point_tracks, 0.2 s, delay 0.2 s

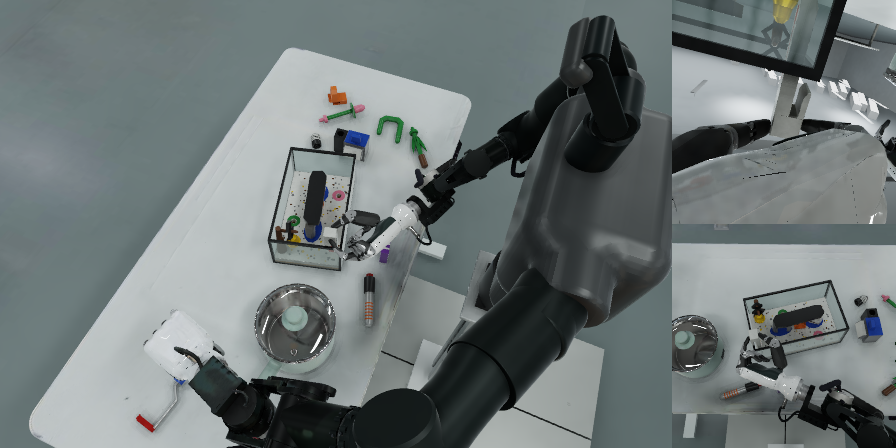R -7 21 974, -99 -11 9, -13 95 -28, 23, tips -30 102 192, -31 160 204, -32 117 142, -51 122 141, -69 129 139. L -240 185 821, -10 9 99, -76 -65 -1, 43, tips 11 92 200, 12 165 210, 20 115 147, 38 118 146, 56 125 146. Camera 1002, 0 -51 -86
0: (391.3, 240.8, 0.963)
1: (334.0, 224.1, 0.979)
2: (331.2, 244.1, 0.968)
3: (-0.030, 0.102, 0.192)
4: (-0.031, 0.160, 0.204)
5: (-0.032, 0.117, 0.142)
6: (-0.051, 0.122, 0.141)
7: (-0.069, 0.129, 0.139)
10: (181.0, 341.5, 0.702)
11: (182.8, 319.2, 0.821)
12: (210.7, 343.0, 0.822)
13: (0.011, 0.092, 0.200)
14: (0.012, 0.165, 0.210)
15: (0.020, 0.115, 0.147)
16: (0.038, 0.118, 0.146)
17: (0.056, 0.125, 0.146)

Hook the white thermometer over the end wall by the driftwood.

0: (390.7, 245.8, 0.967)
1: (333.0, 234.3, 0.980)
2: (331.7, 243.7, 0.975)
4: (-0.031, 0.159, 0.204)
10: (181.0, 341.5, 0.702)
11: (181.7, 318.2, 0.821)
12: (212.0, 343.9, 0.822)
14: (0.012, 0.164, 0.210)
